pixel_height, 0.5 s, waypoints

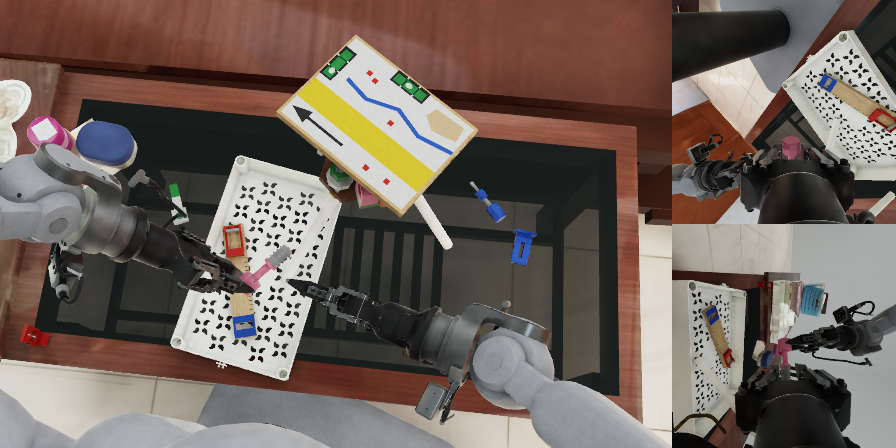R -51 969 207, -89 23 40, -27 -96 -5, 23. L -123 987 213, 70 70 -18, -39 57 72, 27. Camera 1193, 0 96 29, 100 0 0

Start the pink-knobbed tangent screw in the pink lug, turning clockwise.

R281280215500498498499 L246286206500501499473
